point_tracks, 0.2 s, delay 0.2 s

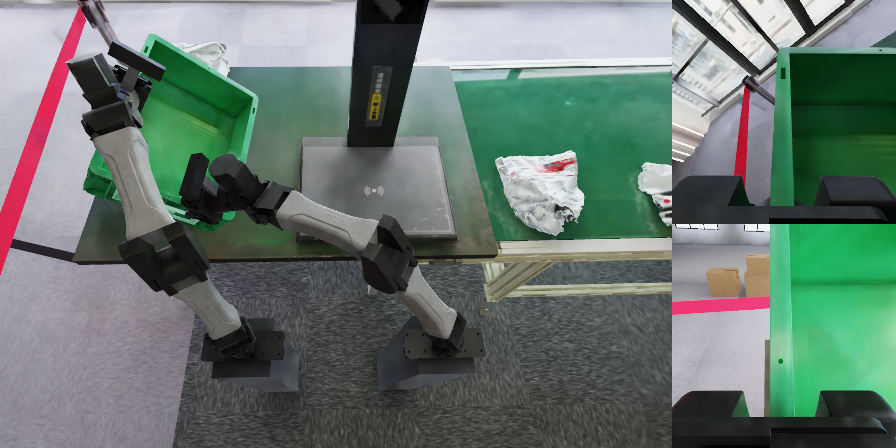R -334 -26 805, -95 7 29, 7 -89 44, 15. L -475 -268 777, -31 -57 76, 77 33 55, 15. Camera 914, 1 -47 -88
0: (236.3, 208.5, 0.770)
1: (189.1, 219.5, 0.798)
2: (192.9, 206.2, 0.813)
10: (112.6, 122.3, 0.685)
11: (130.9, 107.6, 0.786)
12: (113.6, 99.5, 0.767)

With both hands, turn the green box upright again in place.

0: (244.5, 210.1, 0.773)
1: (202.3, 221.2, 0.816)
2: (204.5, 213.8, 0.825)
10: (121.0, 131.9, 0.739)
11: (144.3, 113.9, 0.837)
12: (135.1, 111.1, 0.831)
